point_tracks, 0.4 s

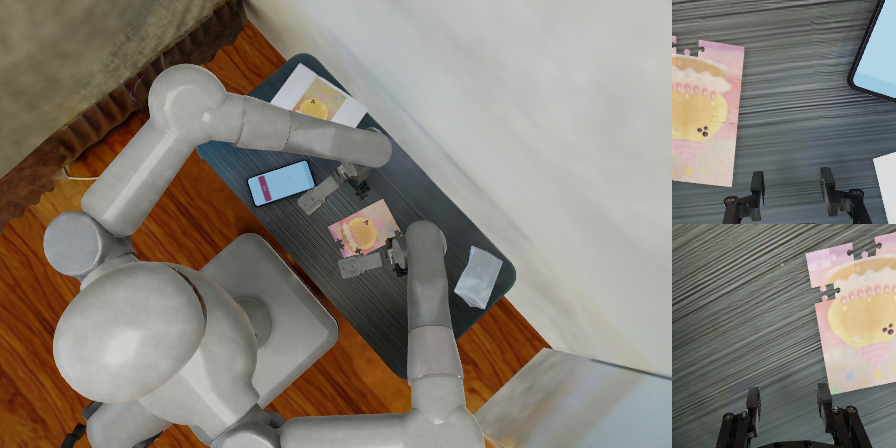R 133 78 1250, -8 14 99, -31 -95 11, 45. L 36 -94 1274, -7 18 98, -63 -77 10, 45. Camera 1330, 0 -13 -99
0: (404.7, 253.3, 1.131)
1: (398.5, 271.6, 1.246)
2: (389.5, 244.7, 1.253)
10: (356.8, 169.9, 1.156)
11: (342.7, 173.5, 1.277)
12: (360.3, 194.6, 1.270)

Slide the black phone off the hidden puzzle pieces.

0: (398.9, 252.3, 1.137)
1: (396.5, 269.5, 1.252)
2: (385.2, 244.0, 1.259)
10: (357.4, 176.0, 1.159)
11: (346.2, 176.7, 1.281)
12: (361.1, 199.3, 1.274)
